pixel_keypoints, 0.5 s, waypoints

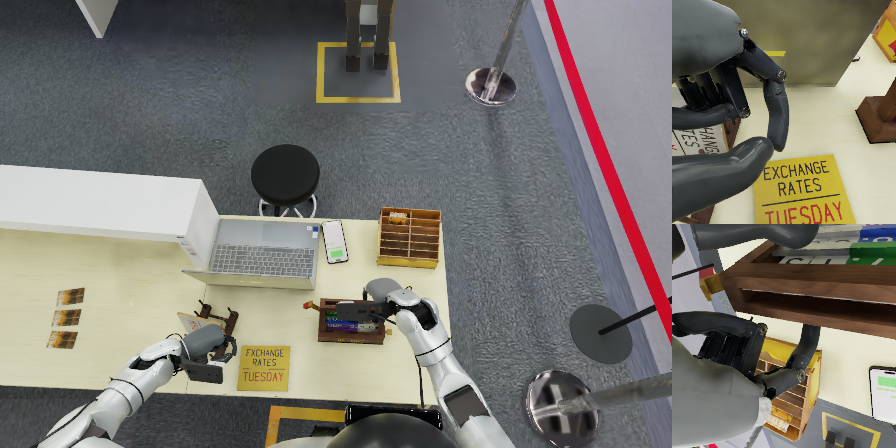R 86 231 1225, -23 56 79, 3 -81 59, 51, tips 73 80 130, 70 132 145, 46 91 76, 21 106 83, 1 113 79. L -272 350 1152, 57 59 58, -47 80 -36, 0, tips 58 -117 75, 55 -127 120, 32 -104 59, 13 -114 66, -8 -116 61. Camera 1385, 0 -47 -88

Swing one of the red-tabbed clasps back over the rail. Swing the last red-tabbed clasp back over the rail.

R544593492531641491531601495t500501500i500500500 L368665506401698507404687506t500500501i500500500
